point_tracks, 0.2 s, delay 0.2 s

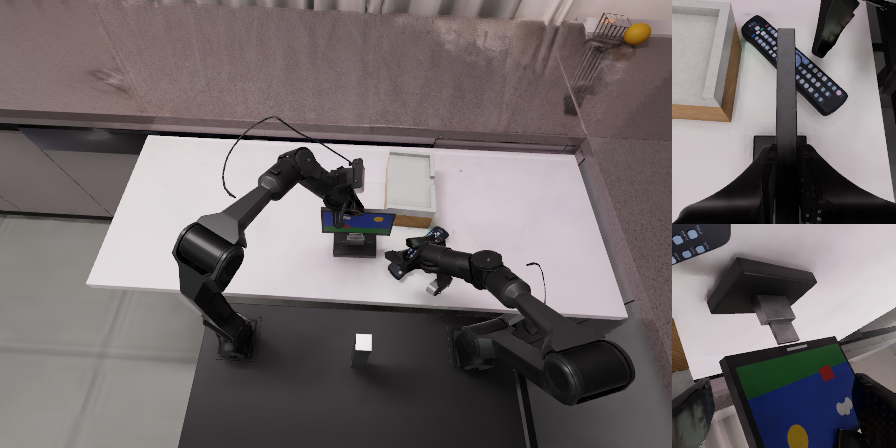R 159 65 888, -68 -13 72, -72 31 -62, 79. L 55 -34 867, 63 41 66, -5 87 -49, 12. Camera 947, 0 -48 -88
0: (443.2, 259.7, 0.802)
1: (411.6, 243.1, 0.919)
2: (387.3, 257.4, 0.858)
10: (326.6, 186.1, 0.788)
11: (358.5, 215.6, 0.859)
12: (358.7, 204.4, 0.875)

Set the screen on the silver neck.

0: (443.1, 259.7, 0.802)
1: (411.7, 243.1, 0.919)
2: (387.2, 257.5, 0.857)
10: (327.1, 187.4, 0.794)
11: (358.7, 214.5, 0.868)
12: (358.8, 207.6, 0.878)
